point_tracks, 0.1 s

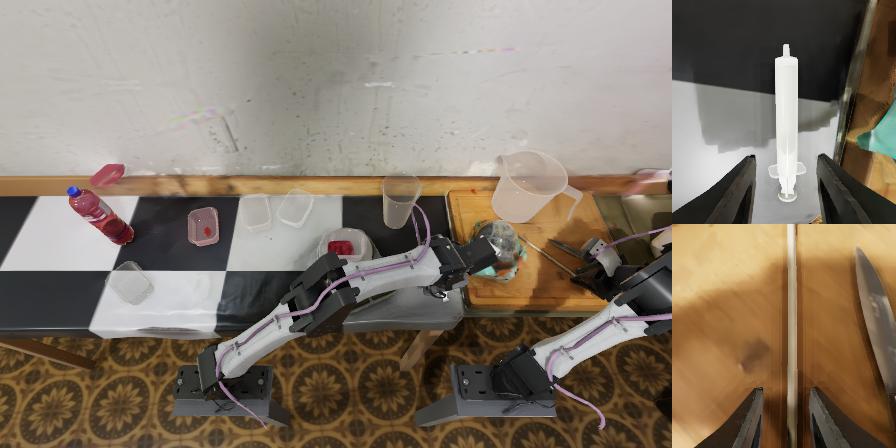R 601 129 885, -37 8 92, 74 -58 35, 26. L 258 137 892, 21 23 95, 95 -28 -15, 36. Camera 883, -2 -53 -85
0: (635.3, 279.2, 0.774)
1: (574.9, 282.1, 0.877)
2: (584.3, 270.3, 0.893)
10: (443.3, 274.4, 0.778)
11: (451.1, 276.2, 0.888)
12: (428.8, 282.0, 0.896)

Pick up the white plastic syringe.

0: (635.1, 279.1, 0.774)
1: (574.7, 282.1, 0.877)
2: (584.2, 270.2, 0.893)
10: (443.2, 274.4, 0.778)
11: (451.1, 276.1, 0.888)
12: (428.6, 282.0, 0.896)
